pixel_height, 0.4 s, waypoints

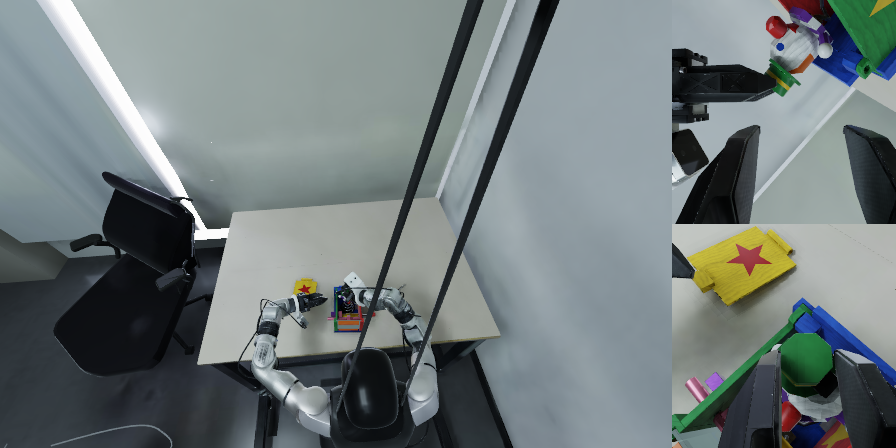R 23 927 454, -54 66 52, 70 1 72, 23. L -68 926 432, 89 26 37, -45 64 62, 41. Camera 1094, -1 76 65, 100 2 0

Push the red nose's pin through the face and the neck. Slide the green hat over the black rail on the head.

R350292166500501500496 L322298168500500500499
